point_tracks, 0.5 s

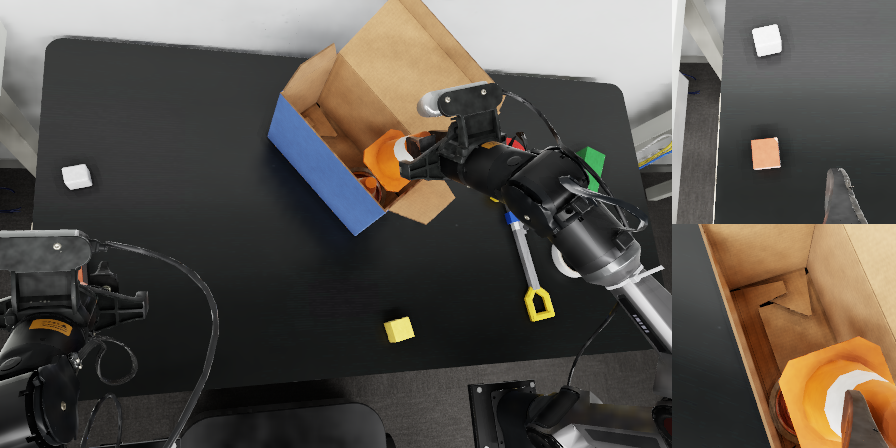R 116 -109 667, -41 -34 85, 90 -31 31, 27. L -271 54 533, -24 -35 91, 97 0 26, 38. Camera 850, 25 -24 -94
0: (481.8, 163.8, 0.566)
1: (407.8, 147.0, 0.660)
2: (437.5, 138.0, 0.675)
10: (50.7, 336.9, 0.425)
11: (110.9, 273.7, 0.541)
12: (51.8, 275.2, 0.526)

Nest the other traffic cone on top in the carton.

0: (444.4, 171.8, 0.621)
1: (383.9, 163.0, 0.721)
2: (407.7, 155.5, 0.734)
10: (50.7, 336.9, 0.425)
11: (111.1, 273.8, 0.541)
12: (51.5, 275.4, 0.526)
